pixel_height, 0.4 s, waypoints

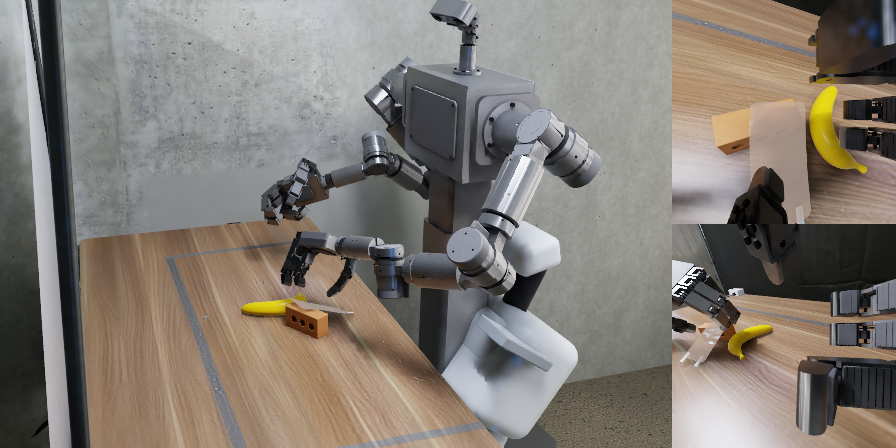R -145 694 2026, -30 27 -92, 59 -70 -40, 45, tips -59 -64 138, -69 -116 136, -46 -135 135, -6 -90 64. L -55 789 1726, -13 96 -25, -88 0 47, 77, tips -58 69 138, -73 154 129, -52 182 130, -11 105 32. Camera 875, 0 34 94, 100 0 0

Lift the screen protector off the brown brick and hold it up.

R282208183500500500502t500499500i500500500m500501500r500500500 L325290080494526499503t500500500i500499500m500499500r500500500
